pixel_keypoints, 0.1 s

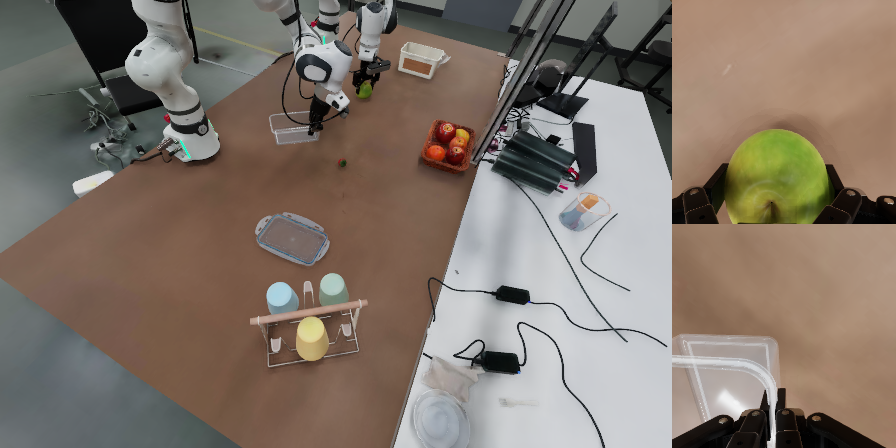R -103 -382 1155, -36 49 79, 23 87 -43, 6. L 143 -670 1411, -5 58 81, -86 39 -34, 79. Camera 772, 6 -59 -81

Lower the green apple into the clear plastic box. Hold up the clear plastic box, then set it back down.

R484327500475361498476364502 L532266499523304504533300494
